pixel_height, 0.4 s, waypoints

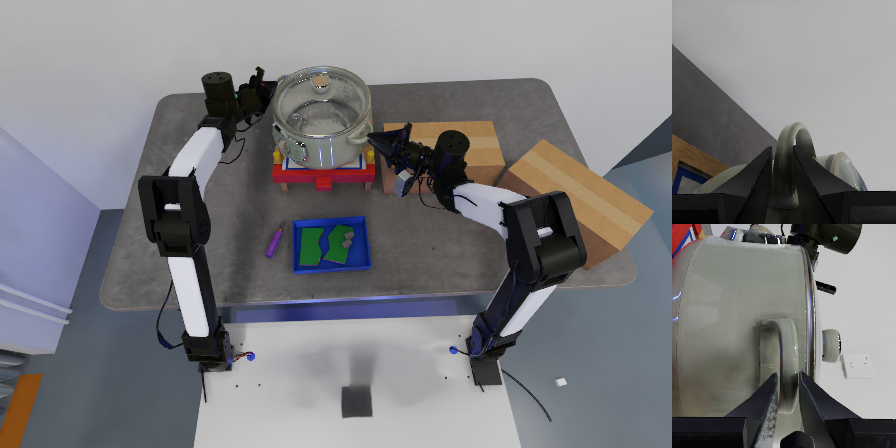R 70 614 553, -87 -1 49, 1 -100 -1, 12. L -172 617 731, 51 26 82, 41 -91 4, 13. Camera 862, -2 88 47, 100 2 0

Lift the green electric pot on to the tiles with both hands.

R372139243498502499488 L274088242498499499487
